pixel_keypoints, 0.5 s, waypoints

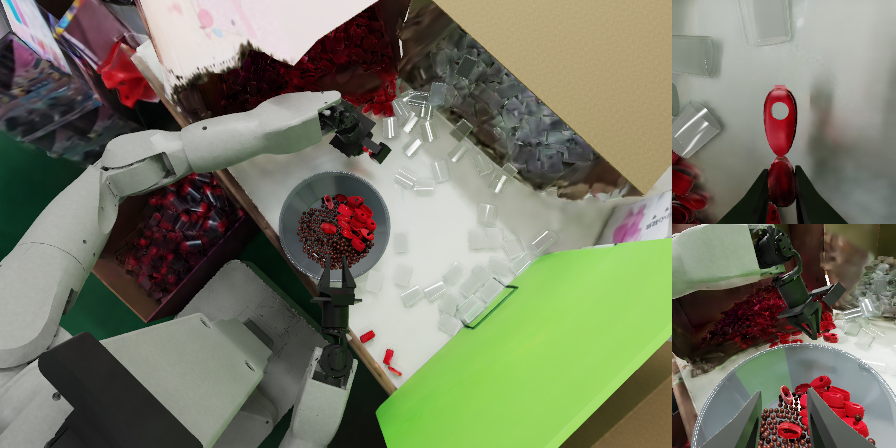R 0 80 1012, 1 -97 24, 99 5 16, 30. L 66 -195 1178, 32 22 92, -61 79 3, 18. Camera 1225, -1 -11 -99

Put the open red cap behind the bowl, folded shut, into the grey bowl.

R497645498480564510502558481 L484398411511442400521430391
